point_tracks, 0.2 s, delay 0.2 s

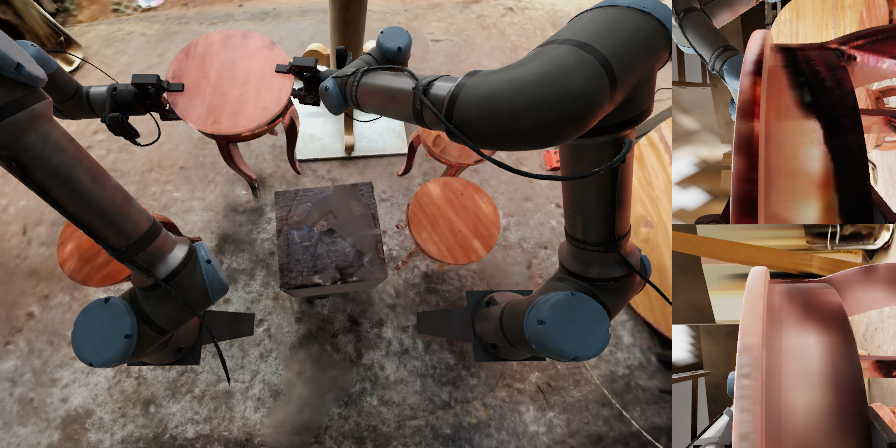R -142 -366 797, -99 -13 6, 2 30 95, 74. L -364 -310 775, 100 -4 3, -2 29 96, 74. Camera 1428, 0 -29 -96
0: (326.9, 85.2, 0.790)
1: (276.6, 66.1, 0.753)
2: (283.6, 93.2, 0.842)
10: (139.5, 99.7, 0.771)
11: (196.6, 110.7, 0.819)
12: (180.3, 85.1, 0.730)

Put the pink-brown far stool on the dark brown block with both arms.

0: (334.0, 84.7, 0.757)
1: (283.5, 70.4, 0.738)
2: (287.2, 86.8, 0.790)
10: (139.6, 98.9, 0.742)
11: (195.6, 105.7, 0.771)
12: (186.0, 90.3, 0.719)
